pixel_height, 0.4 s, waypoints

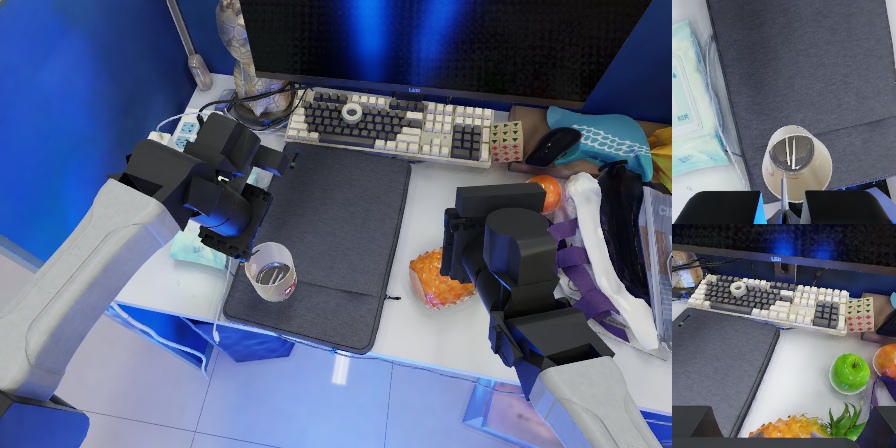R 170 577 279, -5 52 85, 100 0 6, 39. L -154 595 270, 17 95 25, 90 -4 -43, 3. Camera 763, -2 88 48, 100 2 0

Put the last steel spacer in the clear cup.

R461244185500500500500 L257253179507493501497
